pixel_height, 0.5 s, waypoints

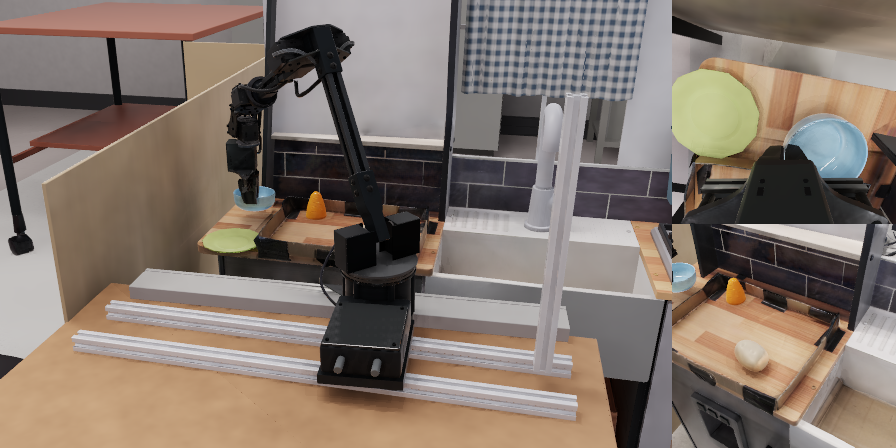R -145 428 1154, 0 100 0, 5 0 100, 4. Camera 483, 0 38 92, 100 0 0

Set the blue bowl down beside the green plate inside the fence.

R250208036500501501496
